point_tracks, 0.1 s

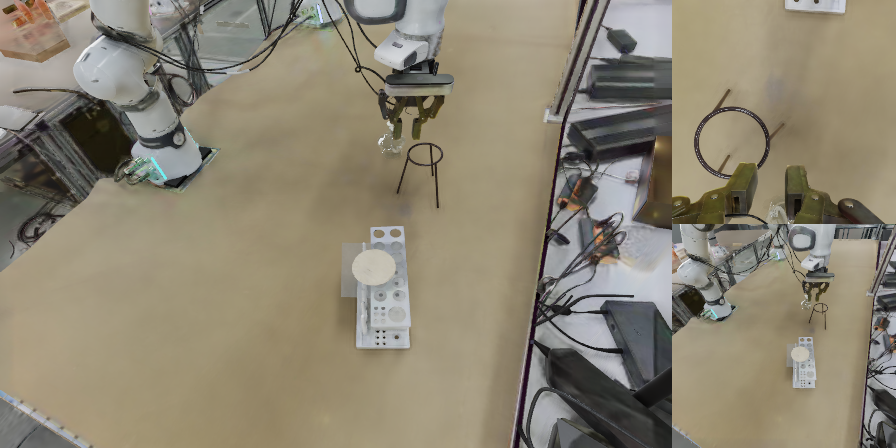R 159 -205 887, 4 66 75, -100 1 4, 23. Camera 724, -12 -65 -75
0: (412.2, 84.1, 0.796)
1: (416.0, 133.1, 0.886)
2: (396.8, 133.4, 0.888)

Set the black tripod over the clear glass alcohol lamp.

0: (413.3, 85.6, 0.790)
1: (416.9, 134.6, 0.880)
2: (397.5, 134.9, 0.882)
